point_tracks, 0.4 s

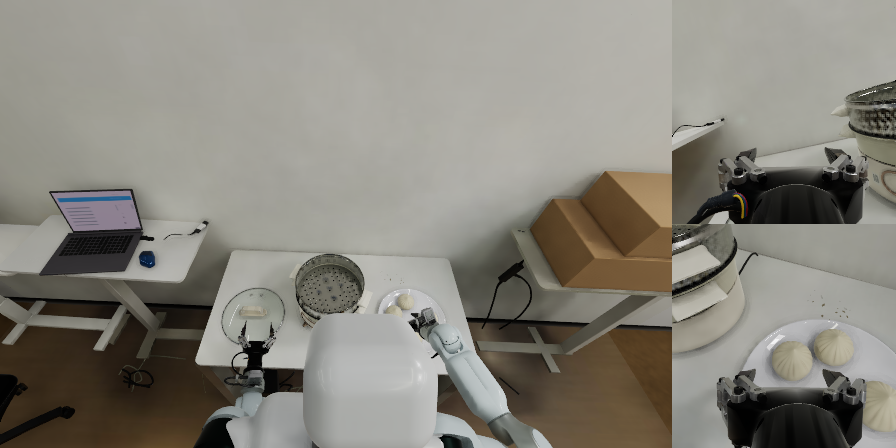R 285 405 1271, -29 5 96, 92 -25 29, 91. L -298 380 1139, -9 -69 72, 96 14 25, 91. Camera 1292, 3 -69 -73
0: (417.6, 325.9, 1.156)
1: (391.1, 322.5, 1.255)
2: (413.2, 313.8, 1.287)
10: (255.4, 353.9, 1.053)
11: (273.2, 323.3, 1.153)
12: (243.8, 321.8, 1.125)

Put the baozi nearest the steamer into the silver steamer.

0: (418.9, 323.3, 1.158)
1: (392.7, 321.5, 1.258)
2: (414.6, 312.2, 1.289)
